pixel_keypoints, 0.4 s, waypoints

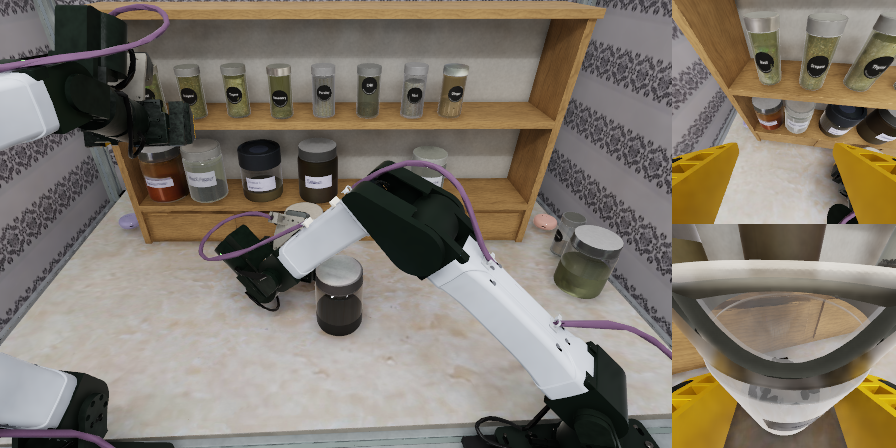R -66 47 808, 31 -32 89, 95 15 -28, 79. L -296 -149 613, -12 -9 99, 99 -7 12, 92. Camera 530, 0 -82 -57

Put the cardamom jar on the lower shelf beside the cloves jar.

R443554464456514462483522475 L282339500353358500275362500
